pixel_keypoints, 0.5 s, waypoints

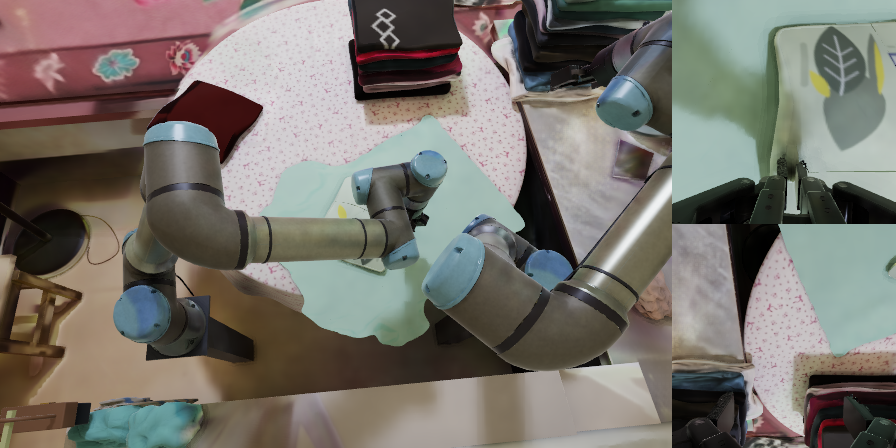R 516 -304 850, -2 -7 100, -100 8 -2, 88. L 178 -6 1091, -5 36 93, -90 -43 12, 9. Camera 1082, -2 -39 -92

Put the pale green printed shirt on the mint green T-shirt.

R774266500759291500709296500 L574476513556495513573507511
